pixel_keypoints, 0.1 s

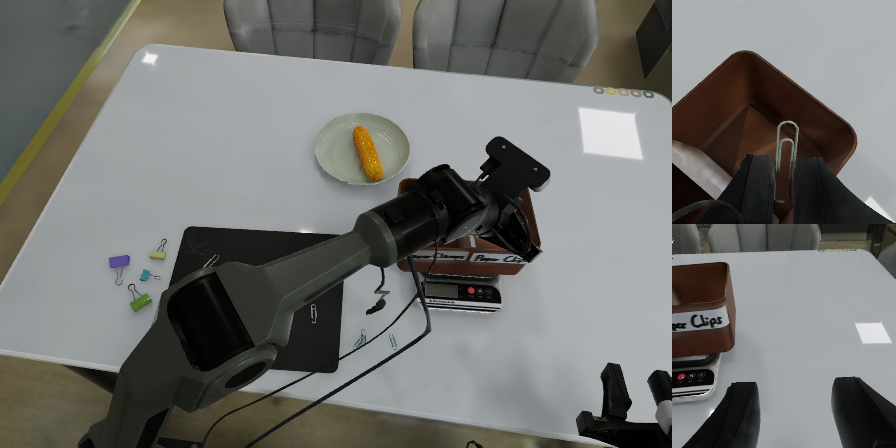R 352 184 540, 16 -63 76, 99 12 -11, 36. L 233 -9 654, 55 5 83, 58 69 -43, 8. Camera 733, 0 -53 -85

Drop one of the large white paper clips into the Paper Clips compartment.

R839879500771728500825739499 L644447500684459489672442486
